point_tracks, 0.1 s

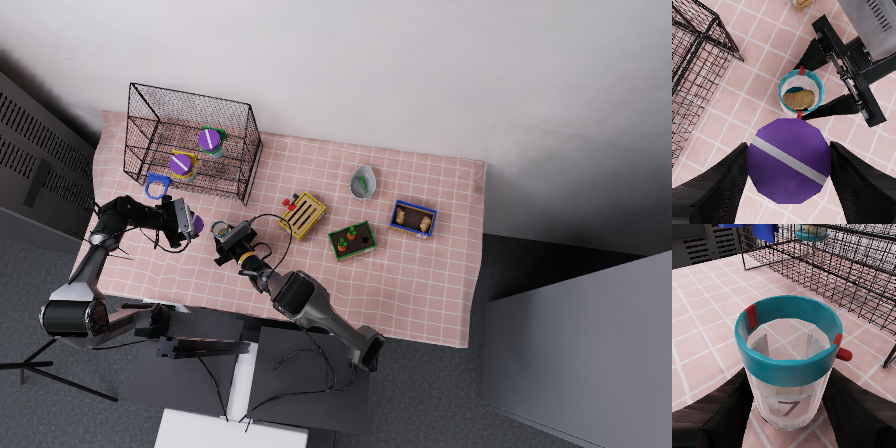R -335 30 1200, -63 -51 58, 73 -65 21, 48. L -400 2 1102, 40 14 90, 28 92 -27, 59. Camera 1212, 1 -29 -96
0: (244.3, 256.4, 1.130)
1: (215.6, 241.5, 1.193)
2: (233.3, 226.7, 1.207)
10: (156.0, 218.2, 0.994)
11: (193.9, 238.1, 1.092)
12: (188.6, 211.9, 1.113)

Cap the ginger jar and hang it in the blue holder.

0: (242.5, 256.9, 1.123)
1: (220.2, 236.3, 1.191)
2: (226.2, 231.4, 1.195)
10: (159.1, 219.5, 0.994)
11: (195.2, 233.0, 1.097)
12: (193.1, 220.3, 1.107)
